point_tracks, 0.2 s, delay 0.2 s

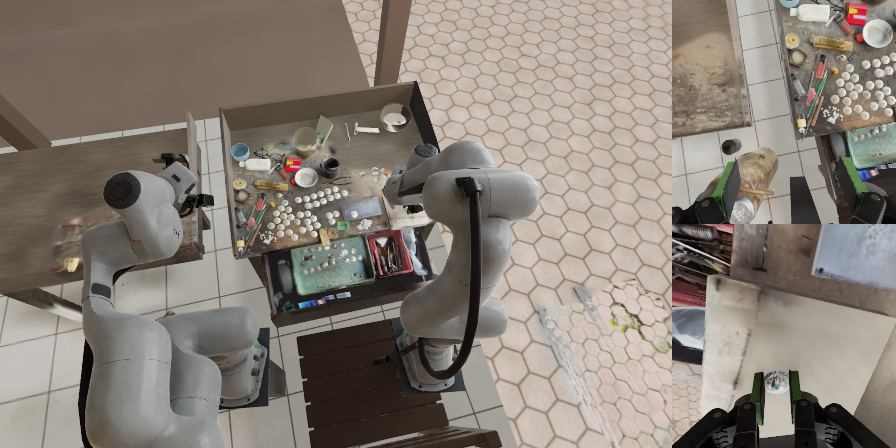R 277 -61 1393, 1 48 88, -40 -80 44, 25. L -397 -55 997, -3 1 100, 100 -7 3, 88. Camera 1238, 0 -47 -88
0: (413.3, 190.9, 1.288)
1: (410.7, 212.9, 1.383)
2: (404.9, 203.7, 1.403)
10: (173.6, 200.8, 0.877)
11: (211.6, 202.7, 0.998)
12: (172.2, 205.3, 0.995)

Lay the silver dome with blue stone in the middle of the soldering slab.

0: (413.8, 190.4, 1.281)
1: (411.8, 213.5, 1.375)
2: (404.5, 202.0, 1.399)
